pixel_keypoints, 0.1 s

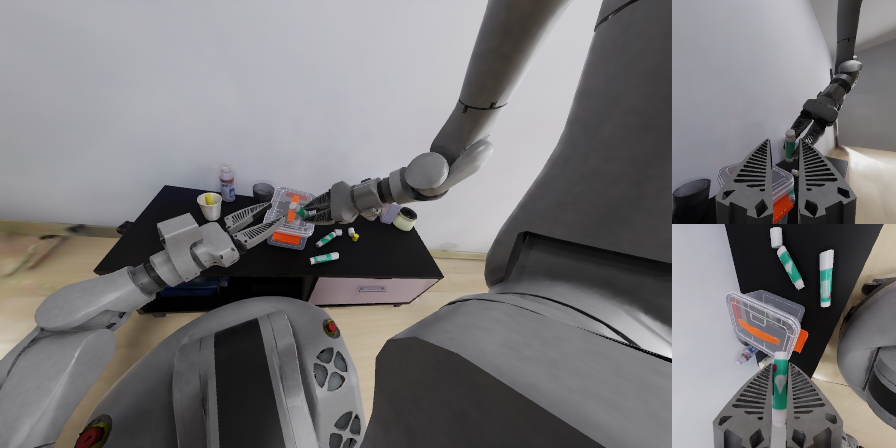R -87 -28 555, -80 18 57, 1 96 -27, 23. L -160 -26 476, 70 -48 52, 70 62 -37, 49. Base. Head -32 48. Camera 873, 28 -70 -66

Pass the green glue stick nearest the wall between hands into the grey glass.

R504471493470480488470489499 L391523500447499494430472501 B500500500
